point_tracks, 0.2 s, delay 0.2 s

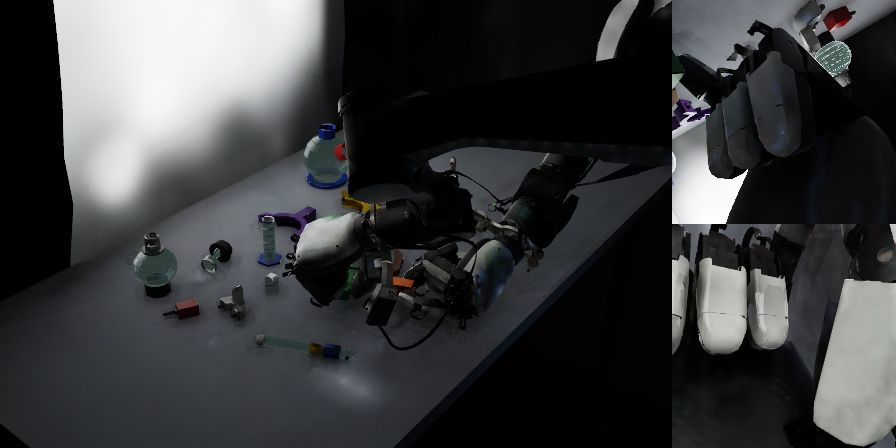R 105 92 1242, -62 54 57, 26 -54 80, 17, tips 44 95 67, 45 51 72, 27 74 5, 40 74 -9, 51 73 -27. L 9 93 1242, 9 19 98, -100 -3 9, 20, tips 36 -95 68, 35 -49 70, 12 -75 5, 24 -76 -10, 38 -77 -26. Camera 737, 0 -86 -51
0: (469.3, 243.9, 1.173)
1: (407.2, 296.8, 1.227)
2: (412.4, 281.0, 1.257)
3: (0.044, 0.095, 0.067)
4: (0.045, 0.051, 0.072)
5: (0.027, 0.074, 0.005)
6: (0.040, 0.074, -0.009)
7: (0.051, 0.073, -0.027)
10: (335.2, 278.8, 1.124)
11: (328.7, 289.2, 1.244)
12: (356.5, 290.2, 1.240)
13: (0.036, -0.095, 0.068)
14: (0.035, -0.049, 0.070)
15: (0.012, -0.075, 0.005)
16: (0.024, -0.076, -0.010)
17: (0.038, -0.077, -0.026)

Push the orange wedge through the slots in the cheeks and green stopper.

0: (469.0, 241.4, 1.182)
1: (406.9, 290.6, 1.238)
2: (409.0, 282.1, 1.255)
4: (0.045, 0.050, 0.072)
10: (335.0, 279.3, 1.121)
11: (334.8, 291.0, 1.239)
12: (348.9, 291.5, 1.238)
13: (0.036, -0.096, 0.068)
14: (0.035, -0.048, 0.070)
